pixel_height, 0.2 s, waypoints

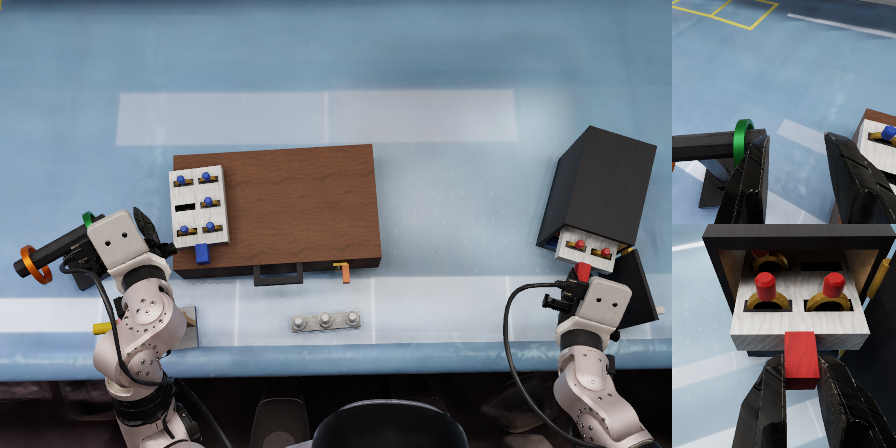R 331 854 161, 26 47 84, 95 1 -30, 16. L -270 783 220, -42 47 77, 88 0 48, 33. Camera 940, 0 96 27, 100 0 0

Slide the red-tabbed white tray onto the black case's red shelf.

R585260082499499499484 L124222156
